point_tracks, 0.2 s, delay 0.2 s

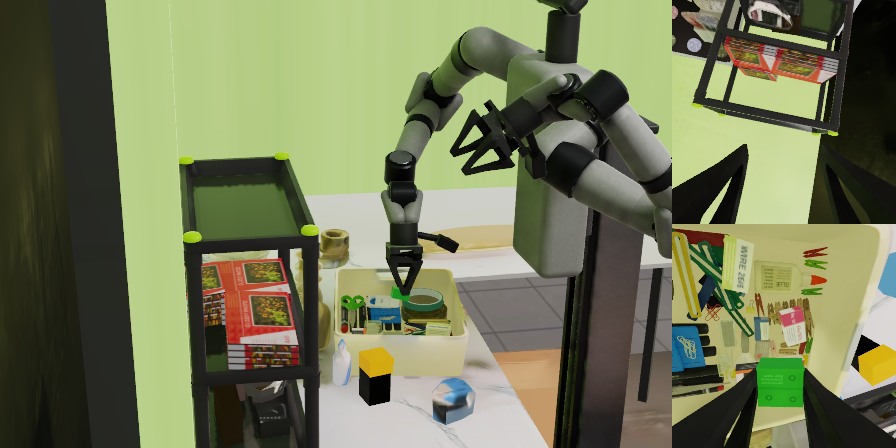R 138 130 2083, 1 100 9, 5 9 -99, 35. L 203 -103 1636, -80 58 17, 20 53 -83, 59. Camera 1003, 0 -94 -35
0: (403.8, 229.4, 2.072)
1: (402.5, 286.2, 2.111)
2: (405.7, 290.4, 2.056)
10: (525.7, 114.5, 1.616)
11: (470.8, 171.2, 1.604)
12: (455.7, 147.6, 1.669)

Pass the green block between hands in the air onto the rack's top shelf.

0: (404.0, 224.9, 2.062)
1: (399.0, 284.4, 2.078)
2: (402.2, 284.8, 2.035)
10: (521.9, 143.5, 1.618)
11: (470.8, 205.7, 1.621)
12: (455.1, 176.3, 1.682)
